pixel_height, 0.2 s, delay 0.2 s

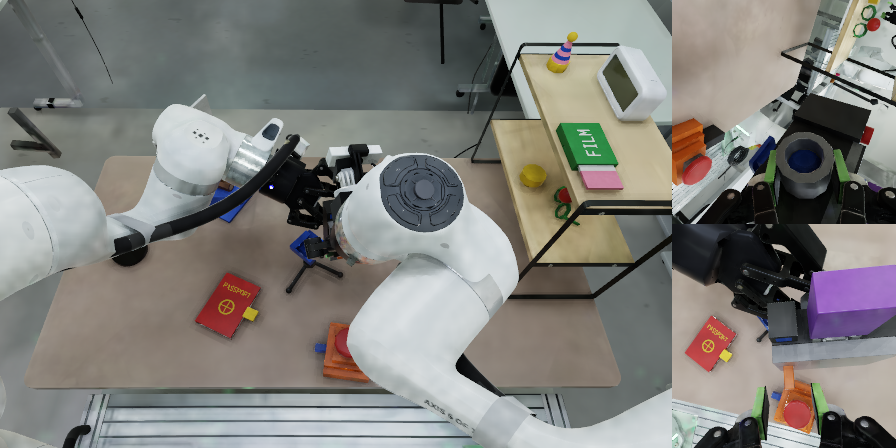R 20 586 326, -15 92 37, 96 5 27, 42. L 33 633 423, 88 41 -24, 47 -83 31, 47. Camera 879, 1 85 53, 100 -2 0

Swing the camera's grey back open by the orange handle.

R341248280500501499496 L349213246500500500460
